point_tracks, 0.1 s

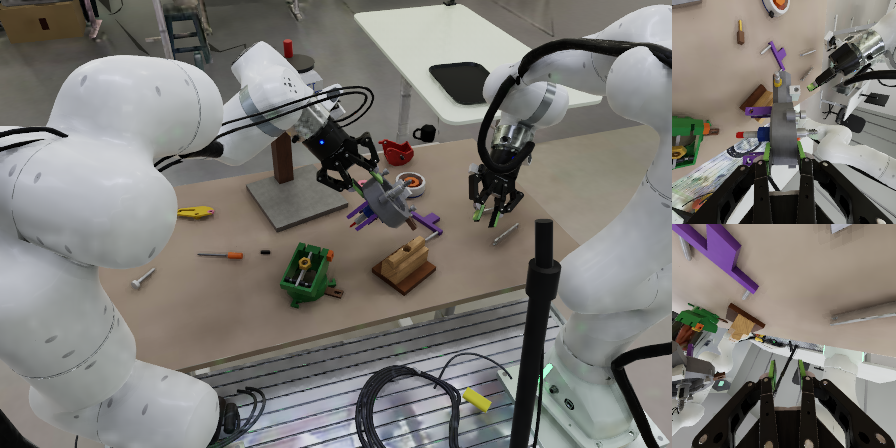R 344 -10 1118, -35 93 -10, 92 36 15, 37. L 69 -78 978, 66 62 42, 75 -57 -33, 41. Camera 834, 0 -75 -66
0: (501.4, 171.8, 1.131)
1: (474.3, 215.1, 1.114)
2: (495.9, 224.1, 1.123)
10: (330.7, 144.3, 0.928)
11: (382.0, 176.3, 0.968)
12: (358.6, 194.3, 0.989)

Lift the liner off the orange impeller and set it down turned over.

0: (501.4, 171.8, 1.131)
1: (474.2, 215.1, 1.114)
2: (496.0, 224.1, 1.123)
10: (331.6, 147.4, 0.946)
11: (377.5, 184.6, 0.979)
12: (369.8, 190.8, 0.989)
